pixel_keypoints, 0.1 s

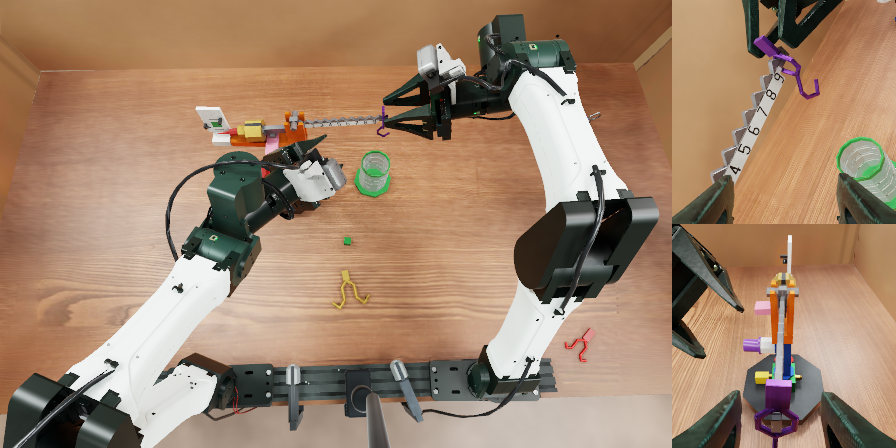R 90 -183 597, -96 9 27, 1 -94 34, 39. L -14 -114 602, 68 -59 44, 48 81 34, 51. Camera 785, -1 -32 -95

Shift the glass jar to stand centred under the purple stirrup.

R635312498558356495555306498 L437457500502424500481368500
